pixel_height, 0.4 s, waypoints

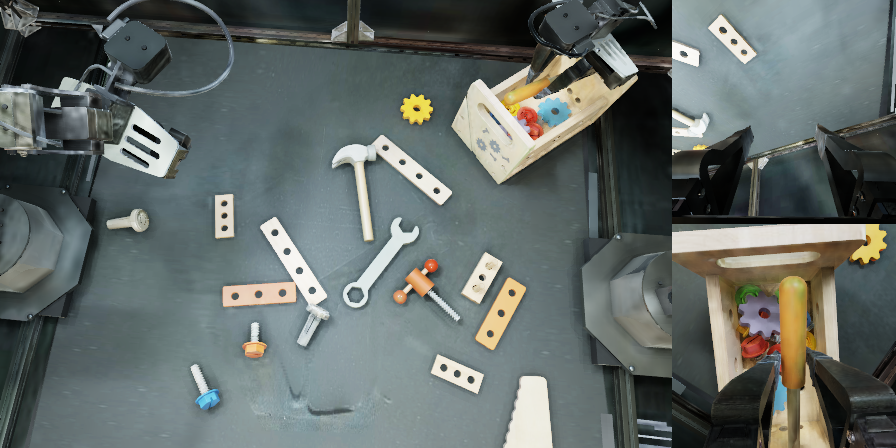R 297 606 394, -39 89 -23, -51 0 86, 18. L -225 545 281, 18 90 41, -86 -5 51, 60. Camera 711, 0 96 29, 100 0 0

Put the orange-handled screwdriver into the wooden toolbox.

R528100072499500500487 L163137166500500500500
